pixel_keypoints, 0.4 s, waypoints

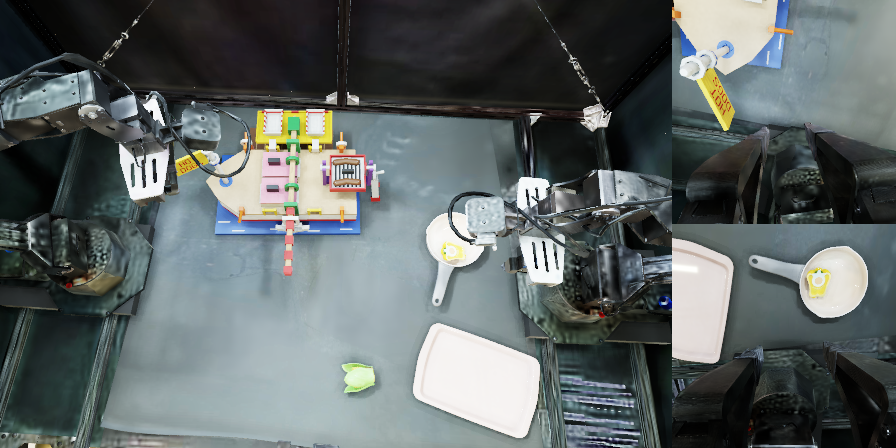R 267 41 697, -17 33 93, 5 -94 34, 47. L -261 -70 703, 9 34 94, 19 92 -35, 28. Camera 899, 0 -35 -94

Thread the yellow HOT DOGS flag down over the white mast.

R715501500669571499666507501 L287431500329504497332458500
